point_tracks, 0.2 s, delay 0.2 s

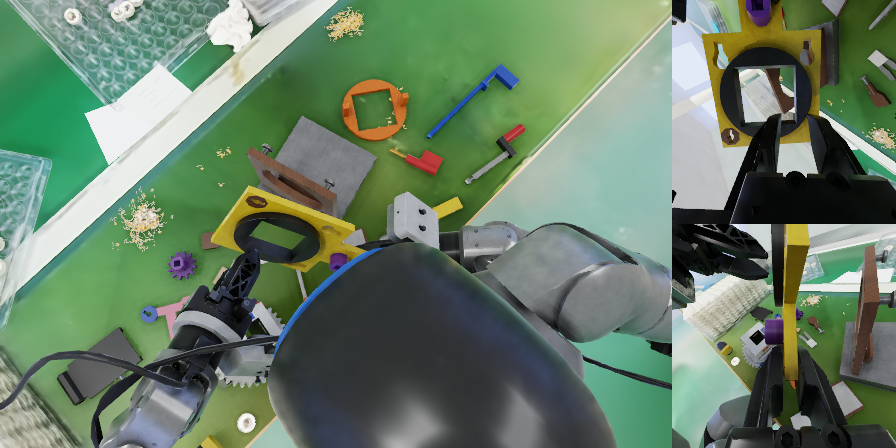R 15 44 611, -96 9 27, 7 -83 55, 8. L -97 42 563, 28 -66 70, -54 49 68, 25. Camera 765, 0 -19 -98
0: (452.4, 253.7, 0.579)
1: (347.7, 272.0, 0.603)
2: (349.1, 251.2, 0.619)
10: (193.5, 355.8, 0.479)
11: (237.6, 271.9, 0.578)
12: (255.3, 253.8, 0.547)

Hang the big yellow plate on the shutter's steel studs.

0: (480.8, 222.5, 0.606)
1: (386.3, 252.9, 0.648)
2: (384.1, 237.8, 0.655)
10: (193.8, 338.6, 0.466)
11: (228.0, 278.4, 0.580)
12: (243.5, 250.4, 0.558)
